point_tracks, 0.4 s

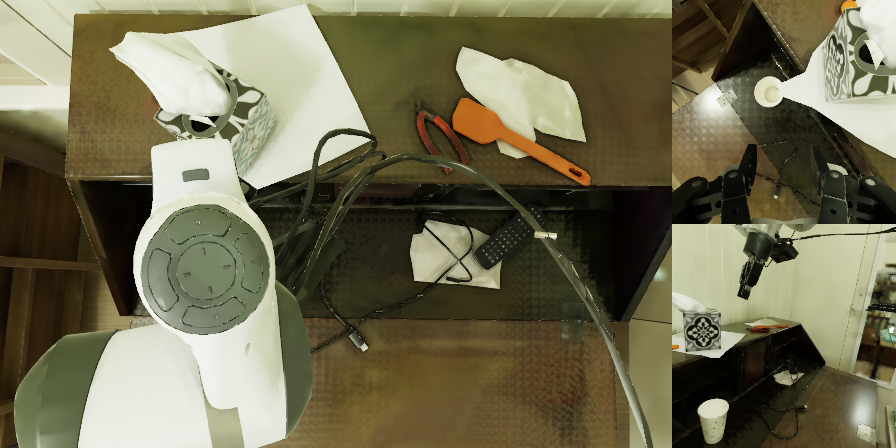R -151 9 628, -23 -5 97, 58 -81 9, 49. Camera 1091, -1 -9 -100
0: (205.8, 239.7, 0.511)
1: (188.6, 255.4, 0.625)
2: (224.4, 207.4, 0.631)

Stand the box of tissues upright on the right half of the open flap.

0: (184.6, 131.5, 0.538)
1: (169.9, 165.9, 0.651)
2: (199.8, 117.9, 0.657)
